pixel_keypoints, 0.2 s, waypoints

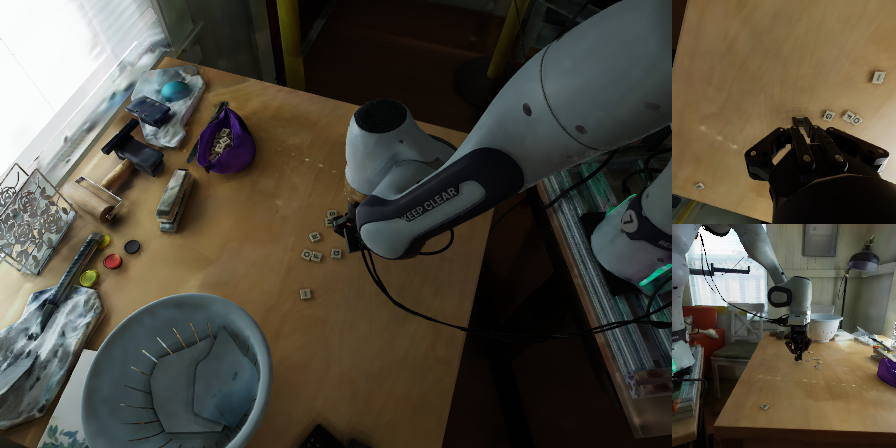R 58 30 900, 0 51 86, -98 18 -10, 17. Camera 821, 0 -50 -86

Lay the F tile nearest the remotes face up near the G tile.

R533478512535524510524527513
